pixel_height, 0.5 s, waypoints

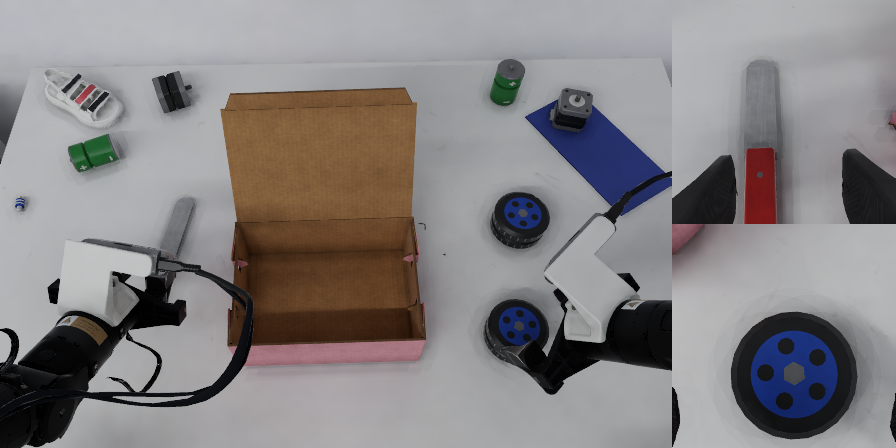R 209 625 224, -35 86 36, 72 0 69, 87. L -229 623 293, 17 56 81, 98 -3 -19, 44. Camera 706, -2 87 49, 100 2 0

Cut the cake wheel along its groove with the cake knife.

R541327081500500500501 L143266066500494502499
